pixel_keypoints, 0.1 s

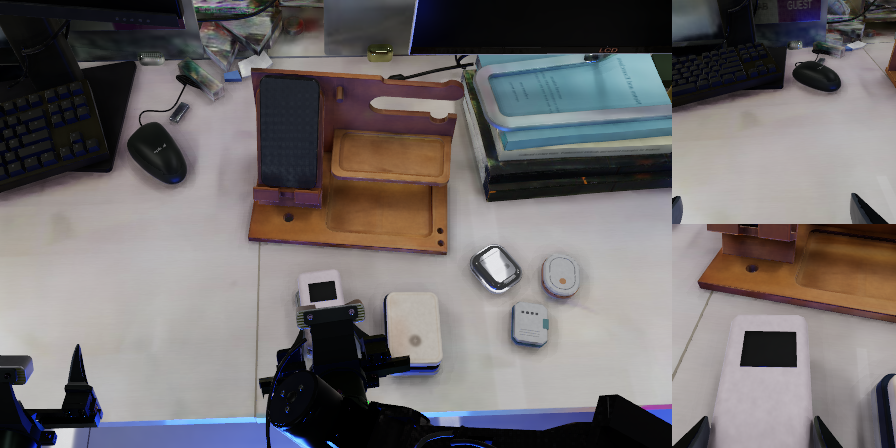R -11 132 840, -14 -51 85, 99 -14 8, 55. L -329 145 755, -3 -72 69, 100 1 6, 88. Camera 854, 1 -49 -87

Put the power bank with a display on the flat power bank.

R506775517470676518513666515 L169851500
